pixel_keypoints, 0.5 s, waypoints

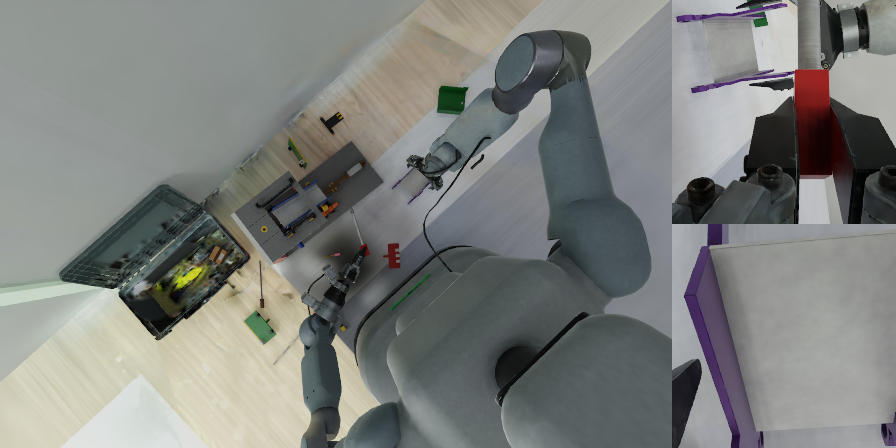R 290 -162 1244, -4 10 99, 71 70 -4, 100. L 88 80 1126, 52 -84 14, 20 -4 -98, 12. Camera 1283, 0 -6 -100

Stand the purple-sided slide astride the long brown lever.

R593418500574419500590444501 L508586500528538505527537495
